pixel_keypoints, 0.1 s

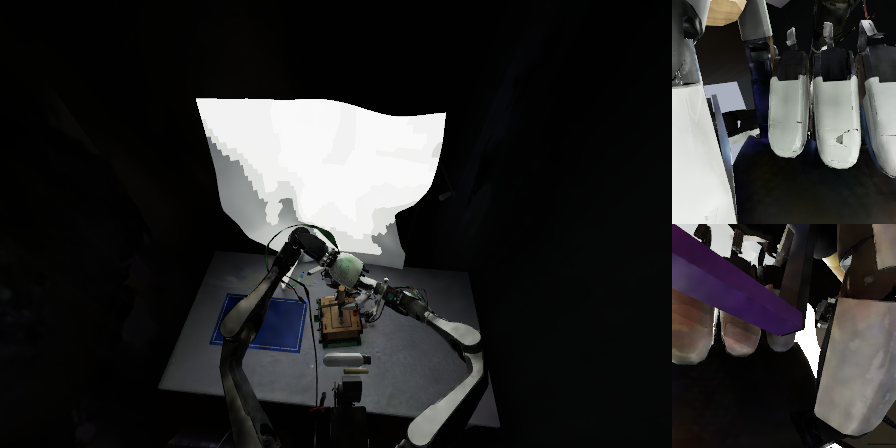R 16 278 1067, -76 20 -62, 58 62 -53, 23, tips 43 97 69, 47 47 75, 26 76 6, 41 75 -7, 54 72 -21. L 21 210 992, -15 92 37, 95 24 -20, 24, tips 45 -95 67, 45 -45 69, 25 -71 7, 30 -78 -18, 50 -69 -22. Camera 1209, 1 -64 -77

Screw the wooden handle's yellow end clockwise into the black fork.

R528600500503614494506620506t500500500i500500500 L512547500516599497497591501t500499500r500500500l500500500
